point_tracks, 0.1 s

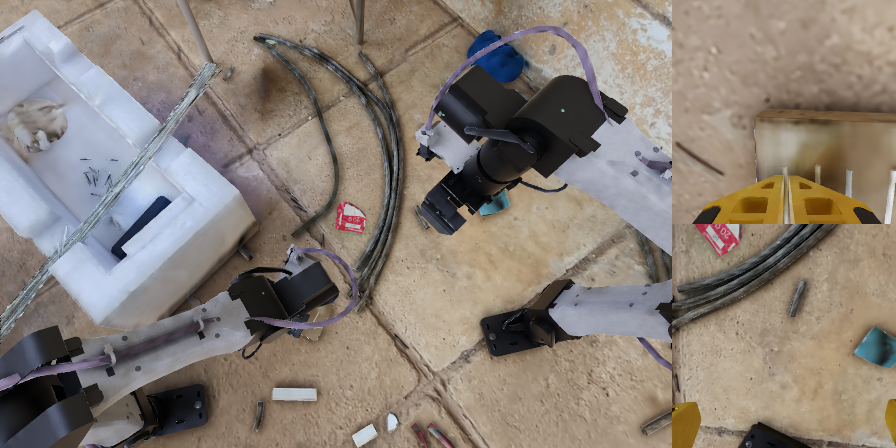R 188 -45 632, -8 23 97, 71 -67 22, 94. L -94 143 765, -2 8 100, 89 45 -2, 1. Camera 796, -3 -34 -94
0: (494.7, 165.8, 0.516)
1: (434.1, 219.0, 0.620)
2: (482.5, 170.5, 0.645)
10: (277.2, 309.6, 0.645)
11: (290.4, 303.9, 0.764)
12: (280.2, 298.7, 0.765)

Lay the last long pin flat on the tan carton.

0: (494.6, 165.8, 0.516)
1: (434.1, 218.9, 0.620)
2: (482.4, 170.5, 0.645)
10: (277.3, 308.9, 0.644)
11: (290.4, 302.6, 0.764)
12: (280.7, 297.7, 0.764)
